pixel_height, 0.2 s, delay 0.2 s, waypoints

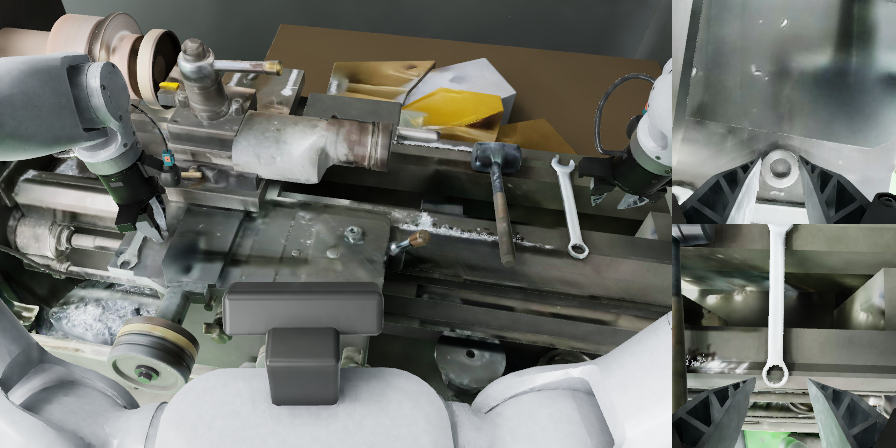R 410 585 574, 6 95 30, 99 -1 -16, 35. L -268 662 575, 18 98 1, 2 0 -100, 25. Camera 676, 1 74 67, 100 -2 0

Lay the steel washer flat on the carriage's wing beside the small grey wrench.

R608202091499500500501 L157231016500500500510
